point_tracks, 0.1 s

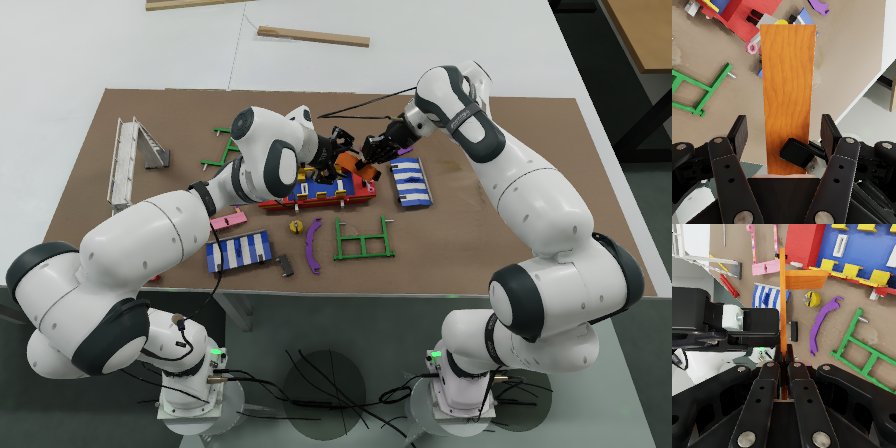R 63 -149 1021, -71 51 49, 62 11 78, 6. L 35 -154 1031, 62 11 78, 44 -87 -23, 65. Camera 1126, 2 -46 -89
0: (398.2, 136.1, 0.962)
1: (358.1, 164.0, 1.011)
2: (363.9, 166.2, 1.031)
10: (318.9, 152.0, 0.938)
11: (357.0, 148.6, 1.022)
12: (342.2, 178.5, 1.041)

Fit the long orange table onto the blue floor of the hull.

0: (398.2, 136.1, 0.962)
1: (358.7, 164.2, 1.013)
2: (363.3, 166.0, 1.029)
10: (321.5, 152.2, 0.945)
11: (359.0, 148.4, 1.028)
12: (344.4, 178.0, 1.048)
